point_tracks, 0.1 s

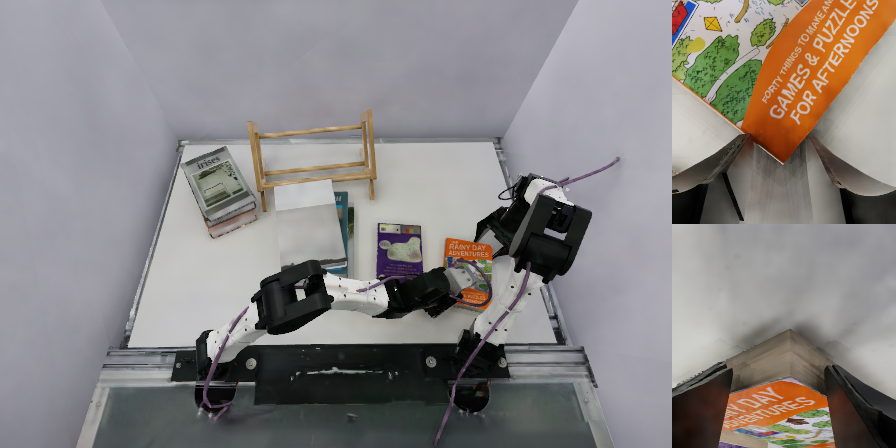R 439 66 1046, -7 54 84, 59 70 -40, 57. L 285 191 962, 77 -1 64, 41 78 -48, 36. Camera 956, 0 -52 -85
0: (507.3, 224.7, 0.945)
1: (478.0, 237.4, 1.061)
2: (498.4, 256.9, 1.030)
10: (415.1, 302.9, 0.885)
11: (449.4, 305.4, 0.949)
12: (437.7, 287.0, 0.976)

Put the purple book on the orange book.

0: (507.7, 217.5, 0.962)
1: (481.3, 230.0, 1.081)
2: (504.3, 246.4, 1.052)
10: (409.9, 308.8, 0.868)
11: (443.3, 311.8, 0.936)
12: (431.6, 293.2, 0.962)
